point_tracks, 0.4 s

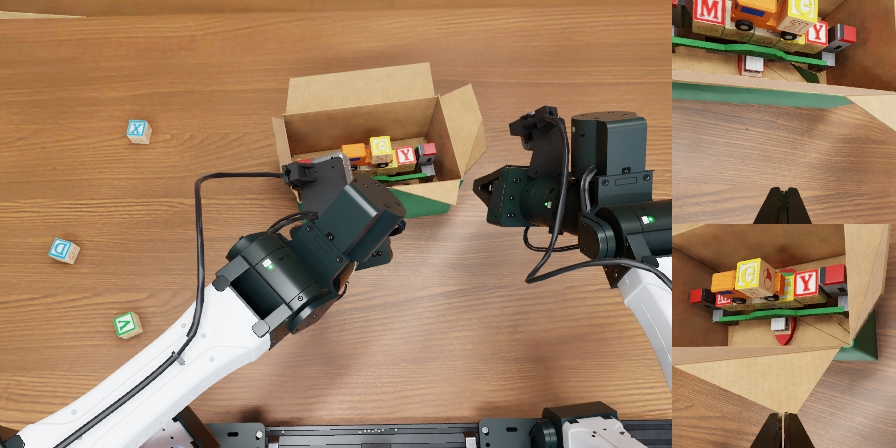R 185 -47 710, -48 -21 85, 87 0 49, 0. L 28 0 694, 26 -26 93, 91 -24 -33, 0. Camera 882, -1 -33 -94
0: (561.3, 203.9, 0.608)
1: (477.4, 186.7, 0.705)
2: (489.2, 187.2, 0.715)
10: (332.8, 254.6, 0.583)
11: (366.6, 222.0, 0.691)
12: (351.5, 226.0, 0.697)

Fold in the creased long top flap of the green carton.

0: (525.7, 221.1, 0.659)
1: (453.4, 205.1, 0.759)
2: (464.8, 206.0, 0.768)
10: (332.6, 254.4, 0.583)
11: (366.6, 222.0, 0.691)
12: (351.5, 226.0, 0.697)
